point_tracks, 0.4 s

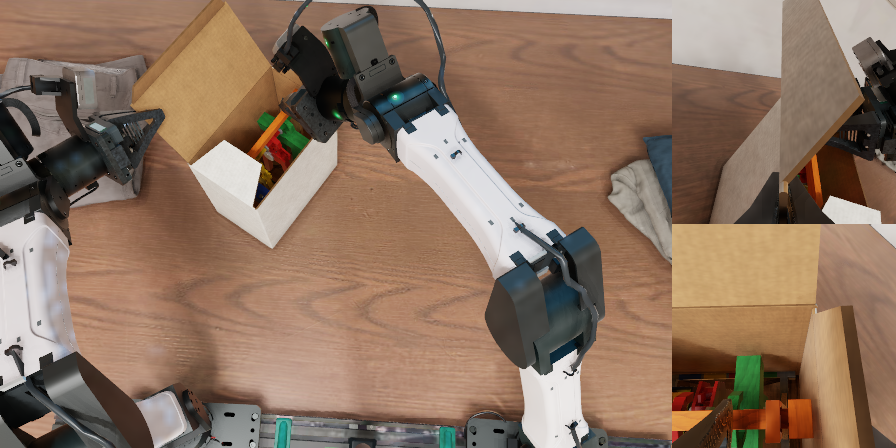R -55 -180 810, -59 -19 79, 59 -76 26, 47. L -229 -134 724, 69 -57 45, 68 30 -67, 3. Camera 921, 0 -30 -96
0: (348.9, 97.8, 0.716)
1: (282.6, 113.3, 0.802)
2: (311.6, 79.6, 0.819)
10: (68.3, 167.5, 0.670)
11: (158.5, 119.3, 0.717)
12: (149.9, 116.1, 0.732)

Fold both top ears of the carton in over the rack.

0: (350.8, 93.4, 0.715)
1: (288.1, 105.4, 0.803)
2: (310.7, 78.8, 0.816)
10: (68.3, 167.5, 0.670)
11: (157.8, 119.1, 0.718)
12: (150.3, 116.3, 0.731)
